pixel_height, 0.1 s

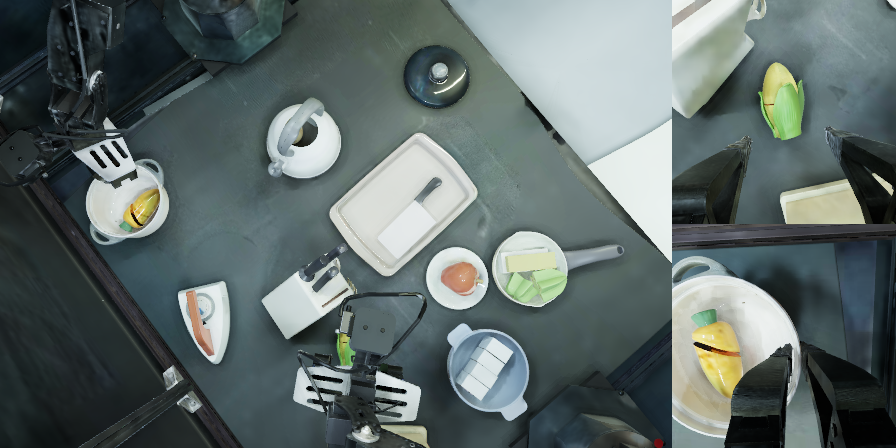R -360 714 170, -26 89 -37, -65 12 75, 3. L 26 679 -111, 2 97 25, 99 2 -16, 58. Camera 766, 0 99 13, 100 0 0

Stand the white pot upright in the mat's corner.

R109173045502501499497 L353362078500500498501
